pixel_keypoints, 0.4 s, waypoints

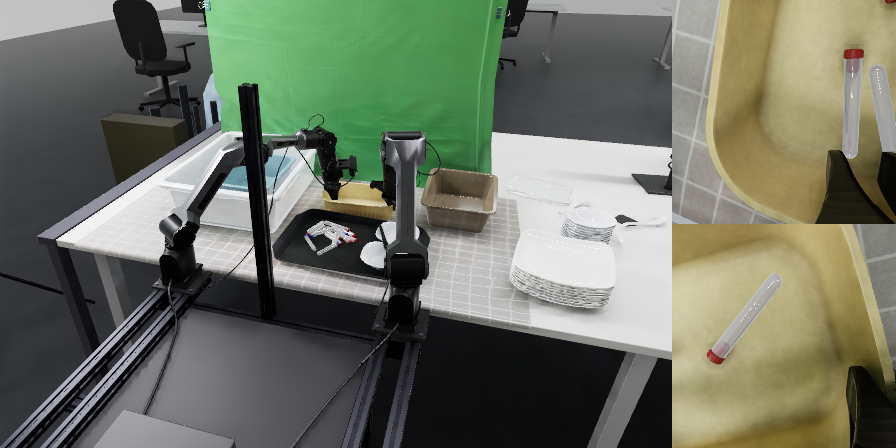R 183 -60 1532, 10 66 75, 89 28 -36, 8. L -4 -100 1592, 15 72 68, 0 69 -73, 23. Camera 774, 0 -87 -50

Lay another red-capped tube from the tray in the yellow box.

R556432500554471499560473501 L493408456496460459500444462
